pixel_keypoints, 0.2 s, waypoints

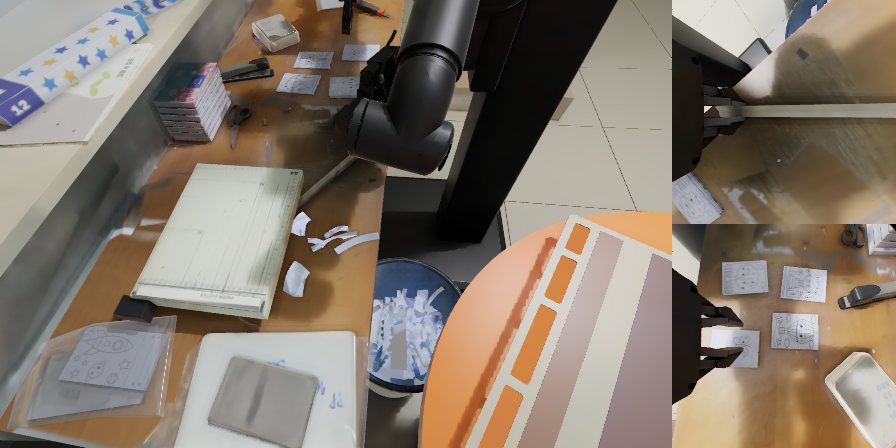R 35 -616 1040, -5 63 78, 14 -76 63, 34. L 99 -229 868, 3 41 91, -74 -61 30, 17. Camera 620, -7 -55 -83

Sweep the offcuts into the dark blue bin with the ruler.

R514142501510213497512201503 L539319497531366496540375498
